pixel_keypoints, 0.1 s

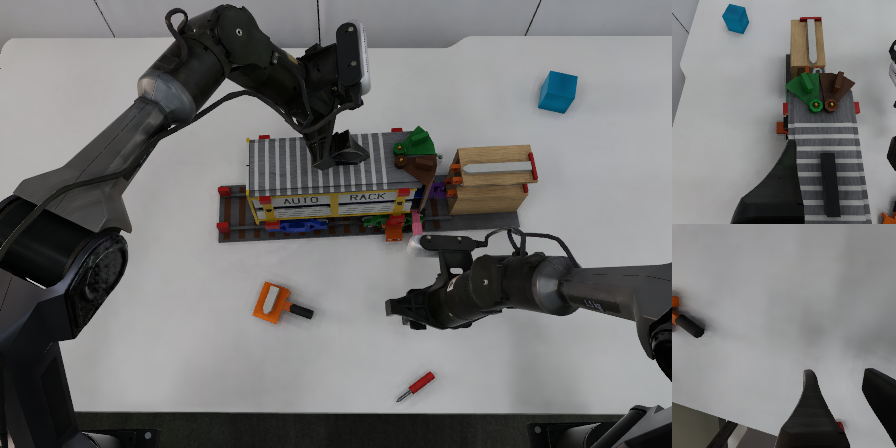R 128 134 803, -28 33 90, 96 3 29, 40. L 25 -124 702, 64 25 73, 7 92 -38, 73. Camera 845, -1 -38 -92

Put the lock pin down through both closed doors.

R632599494569636483603654477 L453293495520406493515309496
